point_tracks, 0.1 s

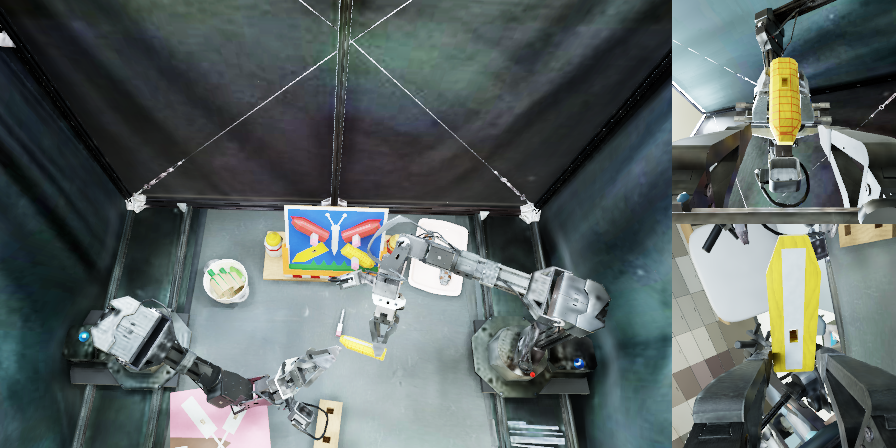R 88 253 932, -26 96 9, 24 -3 97, 32. L -5 271 951, 89 -41 -19, 20 -1 98, 53. Camera 1244, 3 -43 -90
0: (395.5, 292.7, 0.921)
1: (377.5, 352.7, 0.907)
2: (381.2, 345.3, 0.957)
10: (283.1, 375.3, 0.974)
11: (337.1, 350.1, 0.987)
12: (329.8, 360.4, 0.916)

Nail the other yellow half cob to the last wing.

0: (396.0, 292.2, 0.917)
1: (378.4, 350.1, 0.916)
2: (379.5, 347.3, 0.935)
10: (291.3, 373.1, 0.975)
11: (345.0, 347.2, 0.988)
12: (338.1, 357.6, 0.916)
